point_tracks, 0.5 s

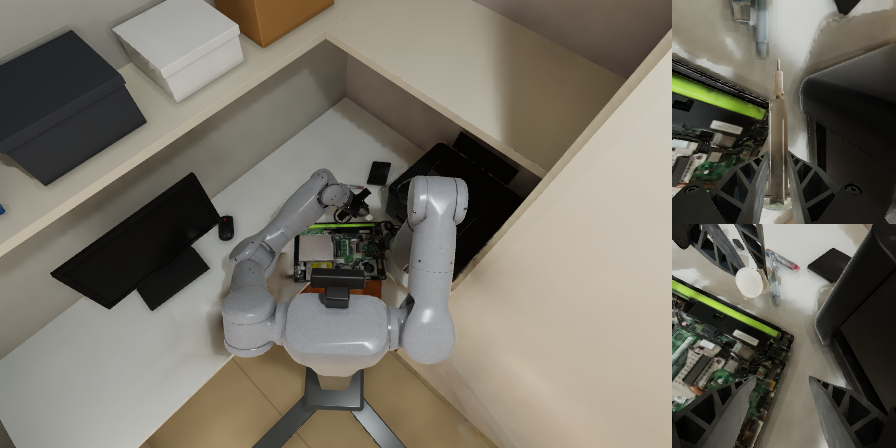R 177 35 1331, -13 -21 97, 90 -44 2, 39. L 112 -35 1365, 55 32 77, 71 -67 -23, 13. Camera 1317, 0 -47 -88
0: (396.6, 242.9, 1.214)
1: (379.2, 237.7, 1.330)
2: (394.4, 230.2, 1.331)
10: (349.9, 202.2, 1.272)
11: (370.7, 211.2, 1.361)
12: (364.0, 217.5, 1.369)

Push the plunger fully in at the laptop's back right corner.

0: (394.6, 242.7, 1.211)
1: (377.2, 237.4, 1.326)
2: (392.7, 229.7, 1.328)
10: (327.7, 191.5, 1.322)
11: (336.5, 200.6, 1.435)
12: (331.7, 203.0, 1.436)
